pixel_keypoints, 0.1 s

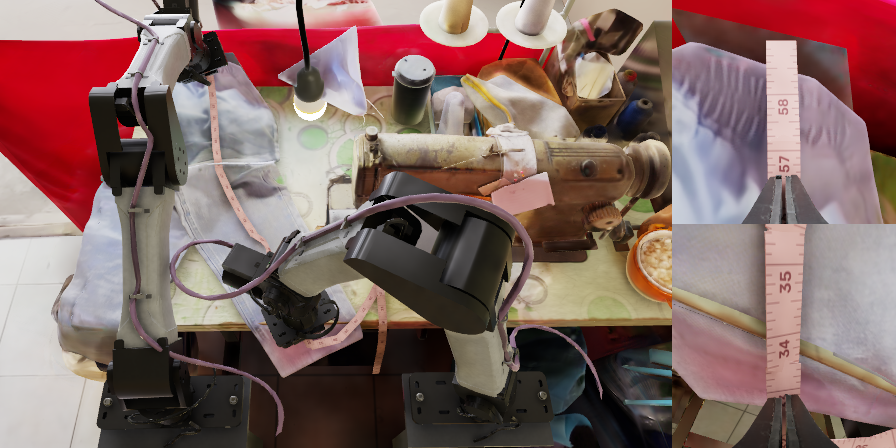R -56 175 822, 0 48 88, 88 -41 23, 1. L -265 -320 1003, -4 -11 99, 94 -34 0, 1. Camera 835, 1 -48 -88

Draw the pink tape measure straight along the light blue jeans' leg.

R465630503465668504474661502 L360255516378274515371277515
